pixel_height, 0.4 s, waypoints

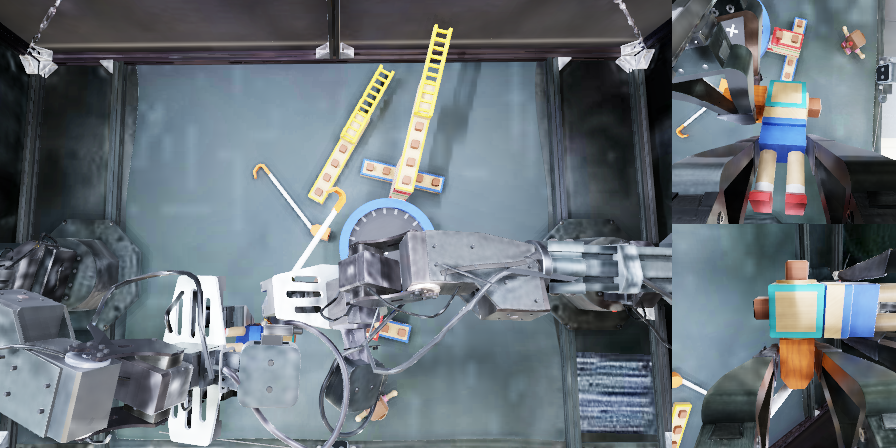R -72 536 -44, -65 72 -25, -75 -66 5, 21. L -105 510 -73, 32 95 1, 0 2 -100, 30. Camera 853, -1 99 11, 100 1 0

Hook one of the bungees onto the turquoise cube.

R277314320501499502514 L246342343499500500470
